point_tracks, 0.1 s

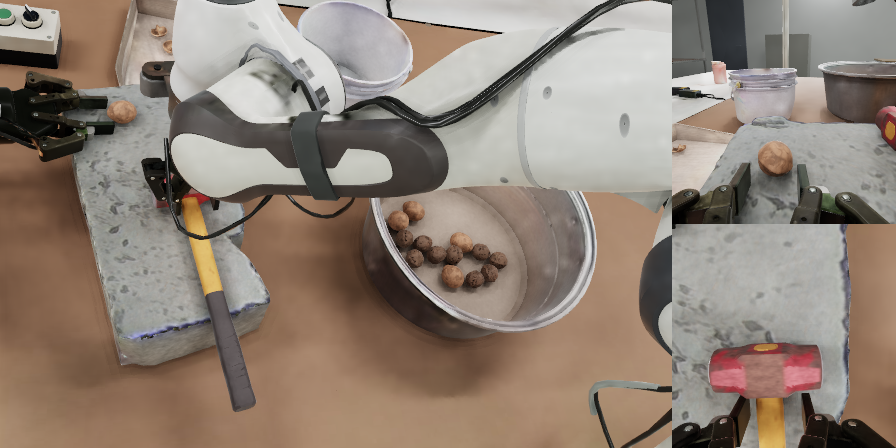R -187 -28 829, -26 52 81, 91 -16 39, 47. L -333 -155 885, 84 -10 53, 35 84 -41, 42. Camera 847, 25 -50 -83
0: (203.7, 146.8, 0.731)
1: (171.0, 206.5, 0.816)
2: (220.9, 199.3, 0.842)
10: (7.9, 115.9, 0.822)
11: (106.8, 132.5, 0.872)
12: (98.1, 98.7, 0.898)

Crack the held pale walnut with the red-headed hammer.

0: (232.3, 126.1, 0.695)
1: (196.7, 192.2, 0.780)
2: (247.4, 183.9, 0.806)
10: (-14.6, 101.3, 0.783)
11: (90.2, 119.7, 0.832)
12: (82.0, 84.8, 0.858)
